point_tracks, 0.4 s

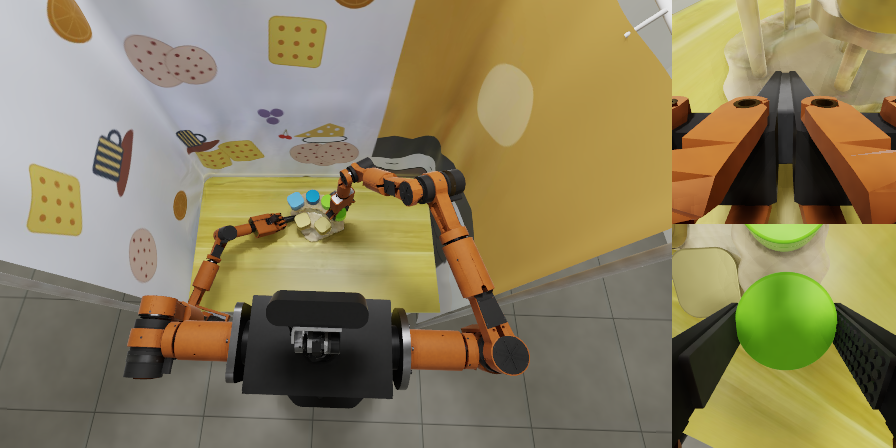R 14 -43 1325, -5 30 95, 79 -57 22, 54. L -184 -24 1452, 74 -20 64, 48 82 -30, 0. Camera 1377, 1 -35 -93
0: (341.5, 202.1, 1.211)
1: (332.0, 218.5, 1.317)
2: (346.8, 207.8, 1.333)
10: (268.9, 224.1, 1.375)
11: (294.2, 220.2, 1.449)
12: (292.2, 216.4, 1.455)

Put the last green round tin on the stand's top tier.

0: (340.1, 202.8, 1.224)
1: (329.3, 220.2, 1.328)
2: (347.0, 207.4, 1.348)
10: (268.9, 224.3, 1.375)
11: (294.1, 220.8, 1.450)
12: (292.1, 217.0, 1.456)
